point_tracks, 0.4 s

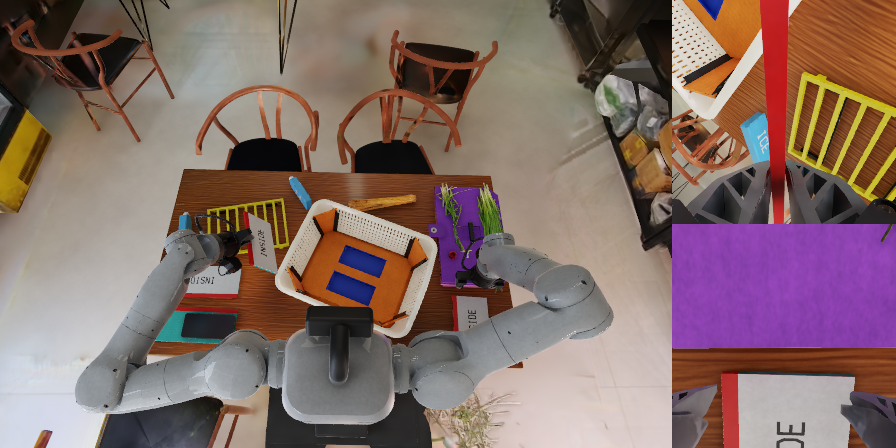R 433 202 1277, 2 46 89, 100 6 -5, 77. L -253 42 1188, 39 -11 91, -79 48 39, 6. Camera 1305, -2 -47 -89
0: (485.1, 274.5, 1.171)
1: (457.9, 287.0, 1.280)
2: (489.0, 289.0, 1.275)
10: (223.2, 244.8, 1.078)
11: (246.5, 240.5, 1.193)
12: (252.7, 236.5, 1.183)

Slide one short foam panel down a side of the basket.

0: (485.1, 274.5, 1.171)
1: (457.8, 287.0, 1.280)
2: (489.1, 289.0, 1.275)
10: (254.4, 221.2, 1.091)
11: (276.4, 221.5, 1.203)
12: (282.2, 221.7, 1.195)
